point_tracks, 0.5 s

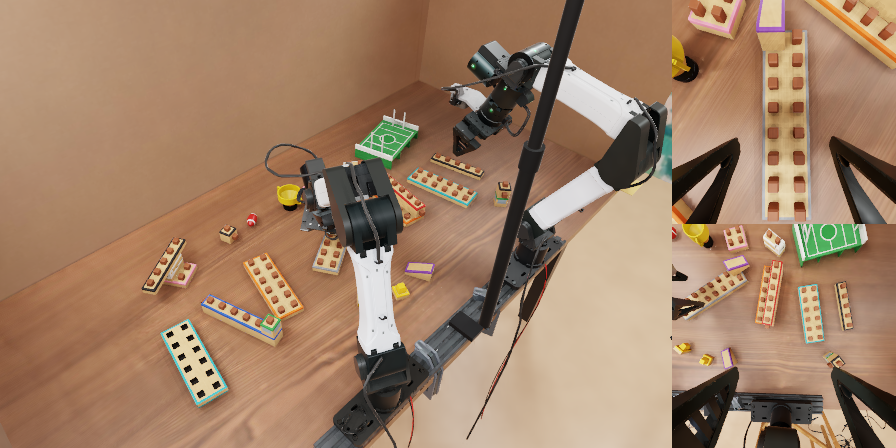R 308 -187 1124, -26 49 83, 71 -49 51, 95. L -3 9 1207, 13 27 95, 97 16 -17, 91. Camera 912, 0 -71 -70
0: (497.6, 106.8, 1.024)
1: (455.2, 153.2, 1.095)
2: (483.9, 132.9, 1.153)
10: (327.8, 213.5, 1.092)
11: (356.7, 231.6, 1.197)
12: (313.0, 224.1, 1.216)

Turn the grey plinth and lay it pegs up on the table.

0: (497.7, 106.9, 1.024)
1: (455.2, 153.2, 1.095)
2: (483.9, 132.9, 1.153)
10: (331.6, 218.3, 1.133)
11: (359.2, 235.4, 1.238)
12: (317.0, 228.1, 1.257)
